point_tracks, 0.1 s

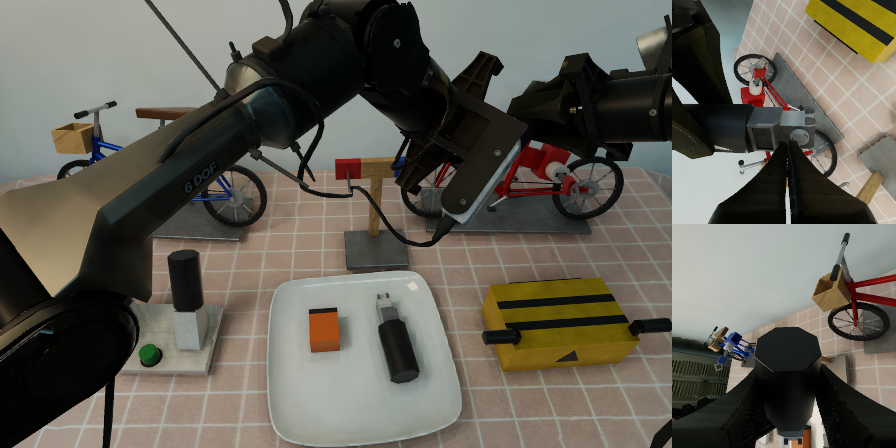R 212 -117 471, -61 -13 79, 67 45 59, 36. L 150 -78 470, 62 20 76, -53 82 22, 0. Camera 541, -2 -70 -72
0: (662.5, 107.0, 0.376)
1: (519.7, 100.8, 0.454)
2: (540.6, 131.2, 0.487)
10: (422.2, 107.4, 0.379)
11: (468.6, 159.9, 0.472)
12: (479.7, 144.2, 0.467)

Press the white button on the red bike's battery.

0: (662.7, 106.7, 0.377)
1: (526.7, 111.0, 0.465)
2: (534.2, 121.9, 0.477)
10: (428.5, 115.9, 0.385)
11: (472.9, 168.1, 0.477)
12: (484.0, 152.8, 0.473)
